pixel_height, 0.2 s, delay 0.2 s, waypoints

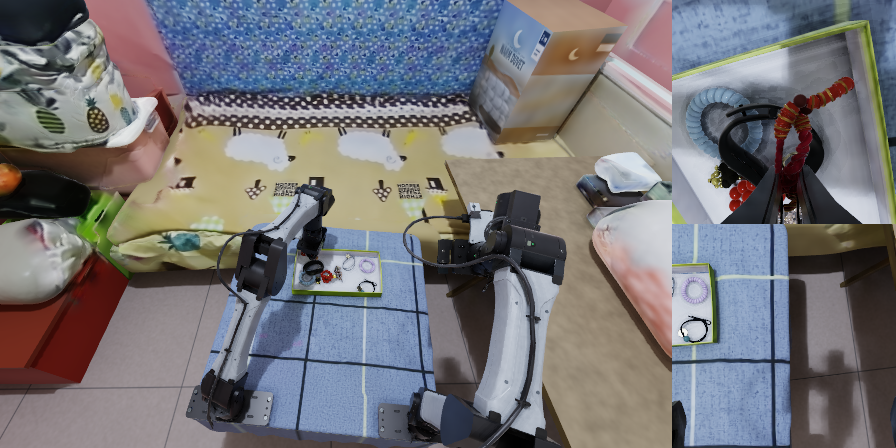R 289 542 344, 5 87 49, 100 -1 -8, 98. L -59 806 523, -4 99 -12, 29 12 95, 11. Camera 869, 2 78 63, 100 -2 0

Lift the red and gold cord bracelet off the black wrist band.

R463260328500500500500 L318258064501527500495
